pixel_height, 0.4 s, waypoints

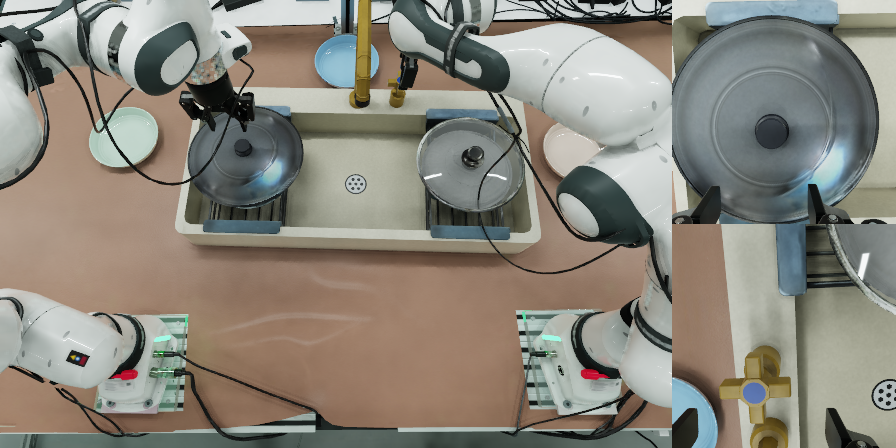R 150 801 658, -6 100 4, -9 3 -100, 89. L -240 732 469, -1 100 -3, 100 1 -4, 65. Camera 1035, -2 95 32, 100 2 0

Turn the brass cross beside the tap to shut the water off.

R407059276502494497499 L229126303500500500500
